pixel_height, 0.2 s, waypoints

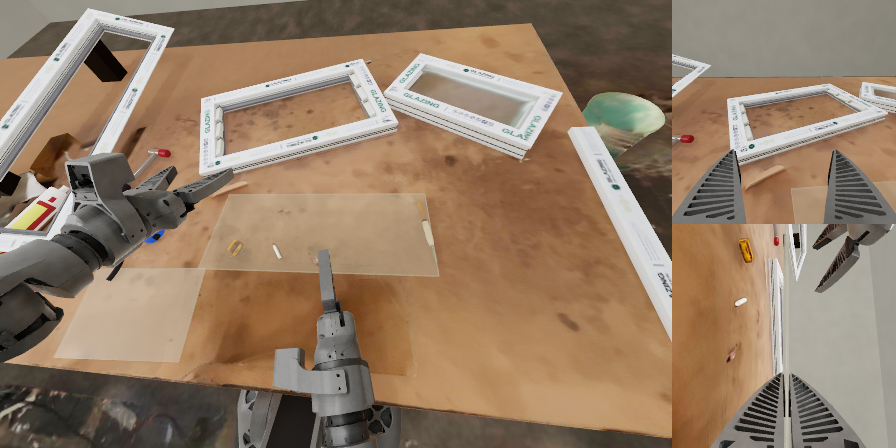R -65 444 169, -15 9 99, 1 -100 9, 5. L -315 371 335, 13 46 88, 99 -1 -14, 119. Base. Camera 531, -8 88 47, 100 10 0

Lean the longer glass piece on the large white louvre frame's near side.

R325258087500500500495 L201173160500500500499 B510500500
